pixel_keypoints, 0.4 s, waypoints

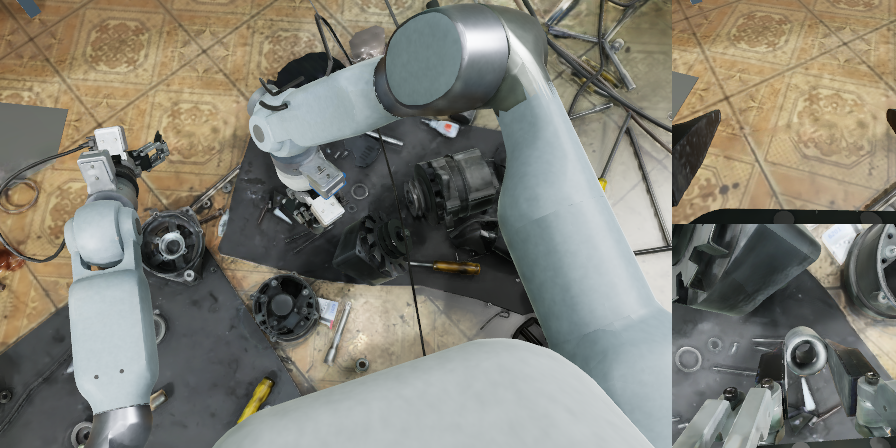R -35 -2 1078, 11 48 87, -75 61 -24, 27. L -378 -162 1064, -16 -59 79, 98 -17 6, 101. Camera 1183, 0 -30 -95

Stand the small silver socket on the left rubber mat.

R448478490459529486449532494
